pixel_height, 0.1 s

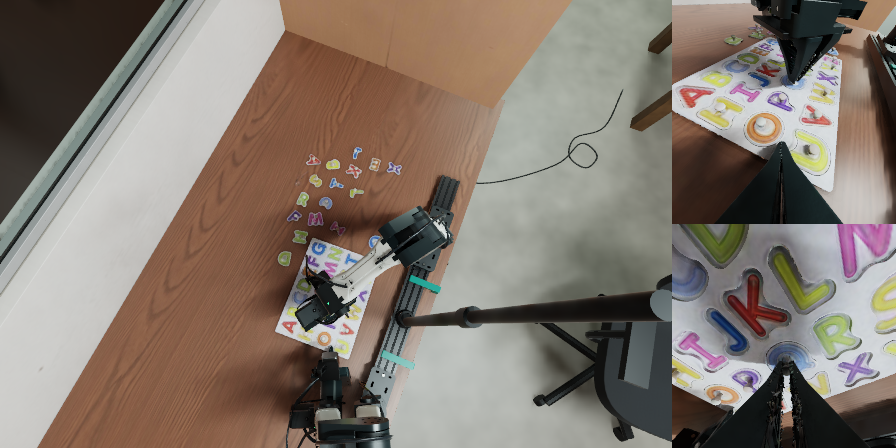R 4 1093 79, 3 100 1, 80 -3 60, 8. L -8 1097 -47, 1 47 88, 99 -13 6, 0. Camera 1115, 0 96 29, 100 0 0

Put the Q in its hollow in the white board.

R336306023500500500492 L333355001486501498500
